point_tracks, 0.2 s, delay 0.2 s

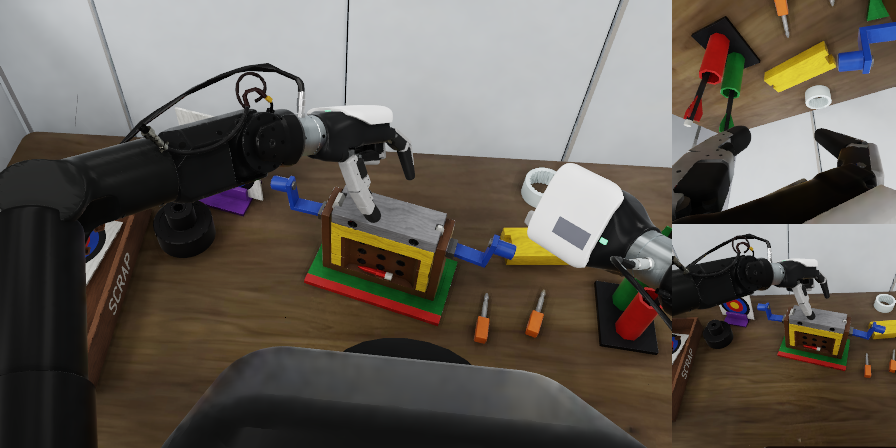R 284 14 722, 35 7 93, -82 -46 35, 55, tips -5 103 186, -5 176 181, -14 122 115, -33 124 111, -52 128 109. L 73 -46 819, 50 77 40, 59 -64 49, 74, tips 9 94 185, 8 186 179, 17 123 114, 36 124 110, 55 128 108. Camera 815, 0 -61 -79
0: (579.9, 228.8, 0.610)
1: (609.1, 250.9, 0.709)
2: (548.5, 220.9, 0.734)
3: (-0.005, 0.103, 0.186)
4: (-0.005, 0.176, 0.181)
5: (-0.014, 0.122, 0.115)
6: (-0.033, 0.124, 0.111)
7: (-0.052, 0.128, 0.109)
10: (346.6, 114.1, 0.771)
11: (409.7, 168.7, 0.842)
12: (371.3, 212.1, 0.796)
13: (0.009, 0.094, 0.185)
14: (0.008, 0.186, 0.179)
15: (0.017, 0.123, 0.114)
16: (0.036, 0.124, 0.110)
17: (0.055, 0.128, 0.108)

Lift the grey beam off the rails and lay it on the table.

0: (580.0, 228.9, 0.610)
1: (612.2, 252.4, 0.707)
2: (545.9, 219.6, 0.736)
10: (347.9, 127.9, 0.786)
11: (411.2, 178.9, 0.859)
12: (370.5, 225.5, 0.809)
14: (0.008, 0.185, 0.179)
